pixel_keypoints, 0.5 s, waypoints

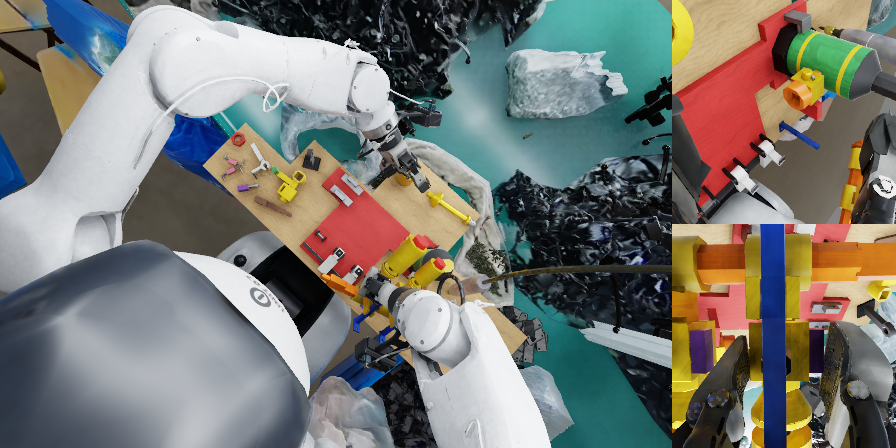R 78 122 698, -29 -8 95, -83 -48 -30, 43. L 165 -98 791, 51 61 60, 41 44 -80, 99. Camera 985, 0 -8 -100

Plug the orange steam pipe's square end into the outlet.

R534548620530508583522502603 L551373500591449496558421503
